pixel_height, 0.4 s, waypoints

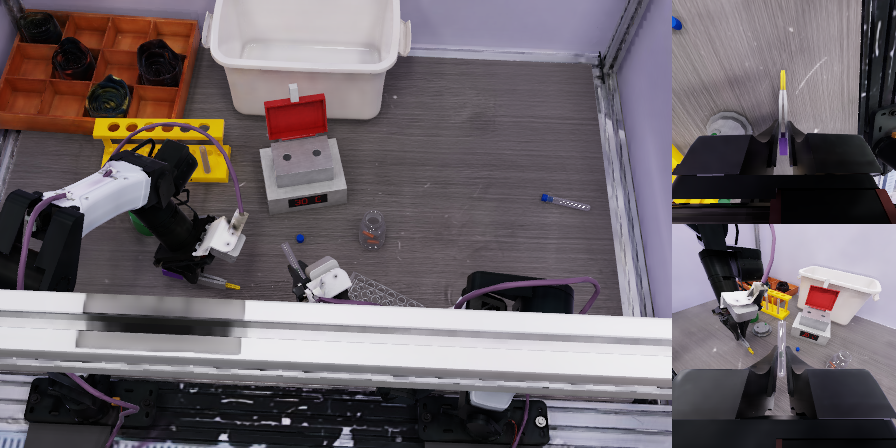R -53 1116 566, -51 -7 86, 86 -8 50, 11. L -223 1231 616, 47 85 -24, -28 -12 -95, 13. Camera 1284, 0 87 50, 100 0 0

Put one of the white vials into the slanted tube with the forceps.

R299270167500500501489 L202271035511506499488
